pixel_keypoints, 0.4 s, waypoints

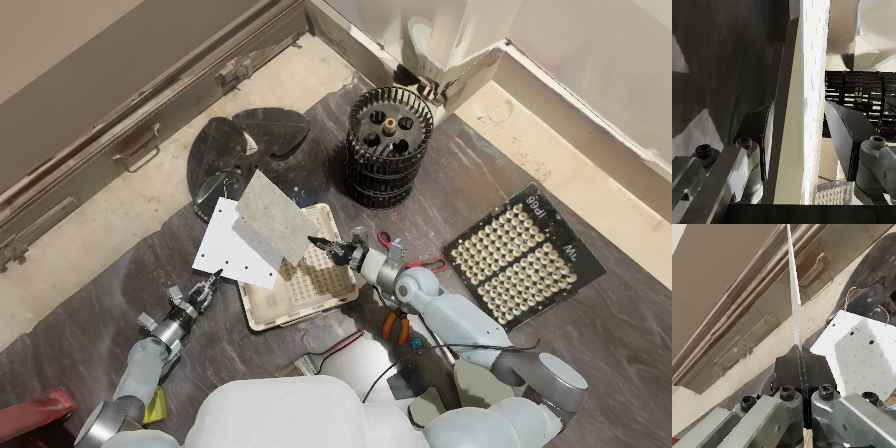R -63 36 1260, -86 -37 36, 47 -26 85, 1. L -335 147 1449, 52 -68 51, 12 -53 -84, 34. Camera 1464, 0 -36 -93

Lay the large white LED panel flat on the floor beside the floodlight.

R516550500474522503476521498 L359622500385567497387581503
